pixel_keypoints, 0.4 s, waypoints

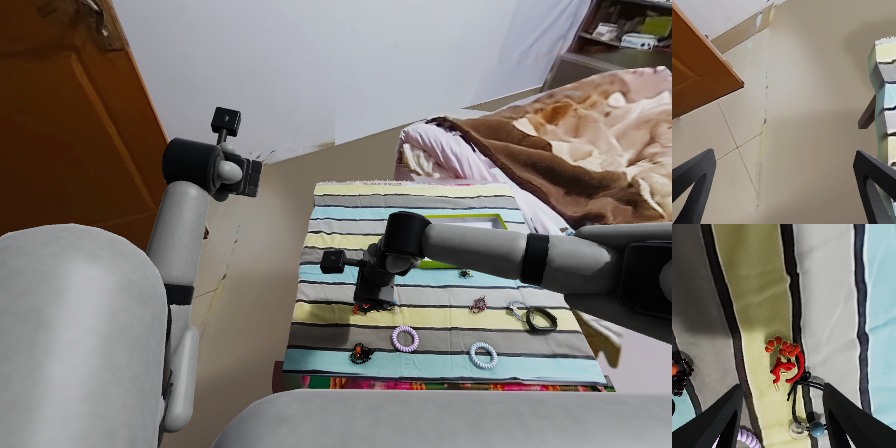R 62 153 688, -19 66 73, 18 -71 68, 50. L -215 -99 666, -12 -10 99, 98 17 14, 89. Base. Camera 659, 1 -69 -72

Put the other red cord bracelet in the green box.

R541577548523646541528600544 L379421500 B500500500
